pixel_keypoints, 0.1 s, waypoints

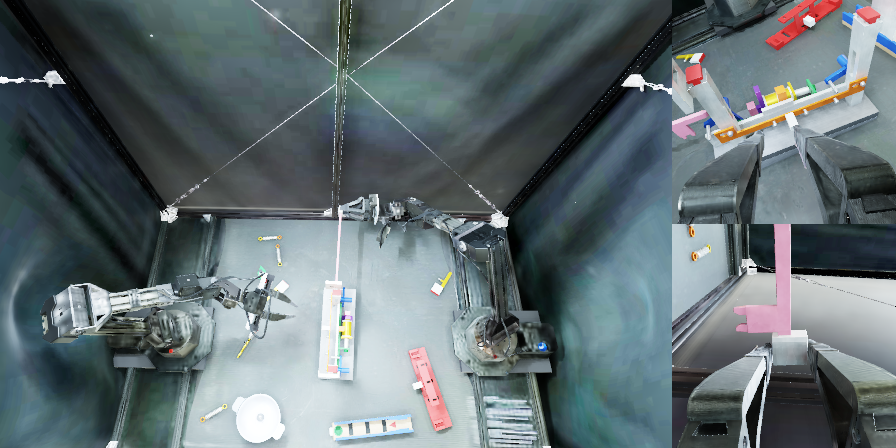R 24 -45 1242, -100 7 -1, -2 -38 -92, 23. L -118 235 1055, 90 34 28, -29 93 -20, 20. Camera 1244, 2 -45 -89

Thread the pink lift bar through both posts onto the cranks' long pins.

R544472492506477481507474498 L415610500455637500458620499
